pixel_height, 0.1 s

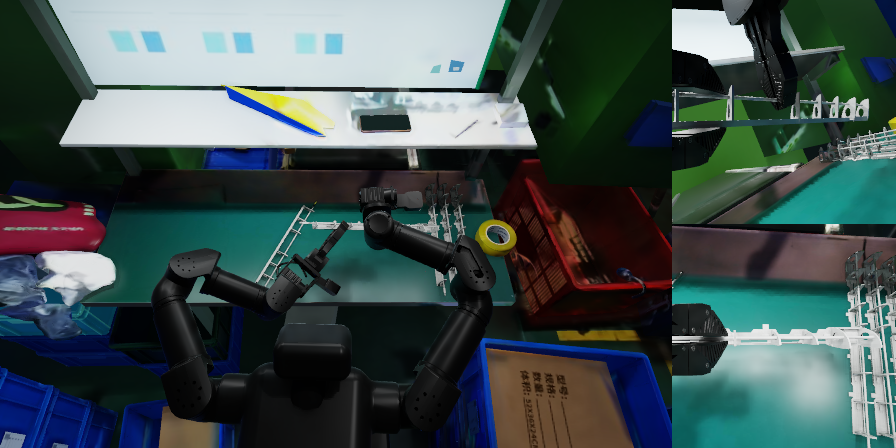R 147 1054 707, 6 94 33, 7 32 -94, 5. L 42 1047 692, 57 -10 81, -28 91 31, 37. Camera 1255, 2 83 56, 100 -2 0

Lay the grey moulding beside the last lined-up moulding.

R375225201500500500495 L342227209500500500489
